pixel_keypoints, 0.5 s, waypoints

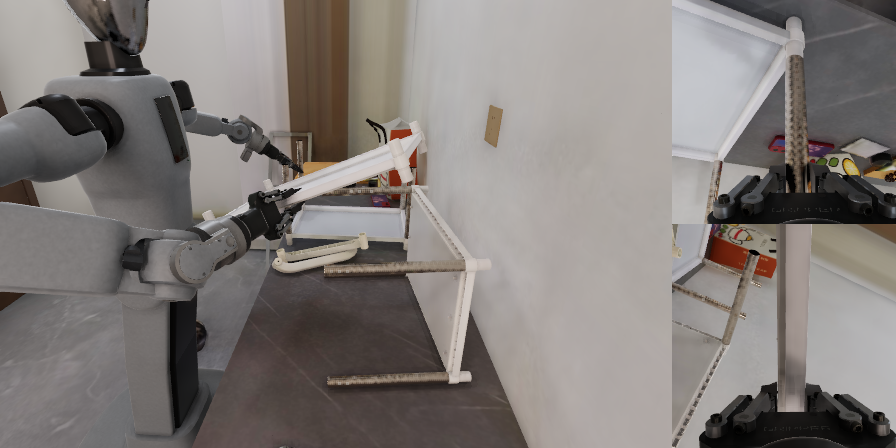R -72 -56 755, 53 -41 74, -38 -90 -23, 21. L -148 -221 1580, 74 45 50, -35 -38 86, 21. Camera 646, 0 -91 -41

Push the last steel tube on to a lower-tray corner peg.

R424494500466465497462451503 L442402503464424498466426509
